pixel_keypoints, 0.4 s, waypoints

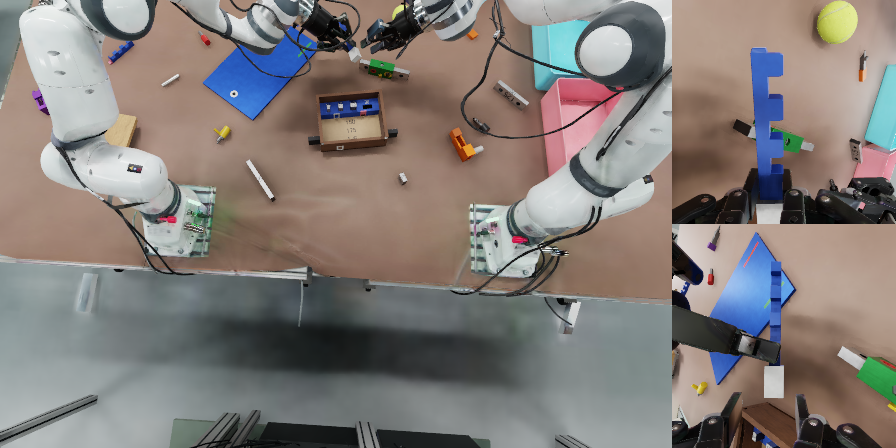R 101 -539 1016, -73 11 68, 67 -5 74, 44. L 44 -564 1057, 73 19 66, 68 -36 -64, 20. Camera 1035, 0 -22 -98

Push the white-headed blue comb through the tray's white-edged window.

R557217528519241529529249522 L485202500516232506511239494
